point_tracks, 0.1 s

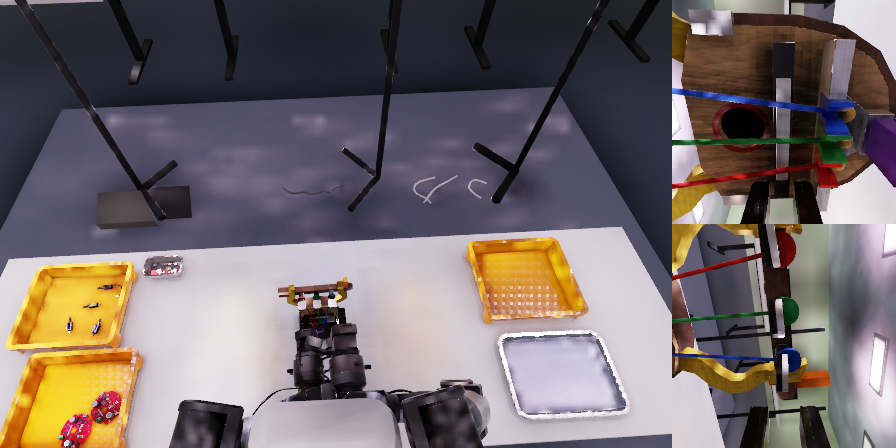R 12 242 1086, -10 -82 56, 7 -57 -82, 17. L -93 298 1231, -9 -79 60, 2 60 80, 12. Camera 1317, -1 -57 -82
0: (345.6, 356.7, 1.019)
1: (339.9, 315.0, 1.102)
2: (341.0, 309.8, 1.071)
10: (308.1, 358.7, 1.159)
11: (306.5, 322.2, 1.243)
12: (305.7, 318.0, 1.218)

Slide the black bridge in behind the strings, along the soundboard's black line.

0: (345.5, 356.7, 1.019)
1: (339.8, 314.9, 1.101)
2: (340.9, 309.8, 1.071)
10: (308.1, 358.6, 1.158)
11: (306.6, 322.8, 1.248)
12: (305.5, 317.0, 1.212)
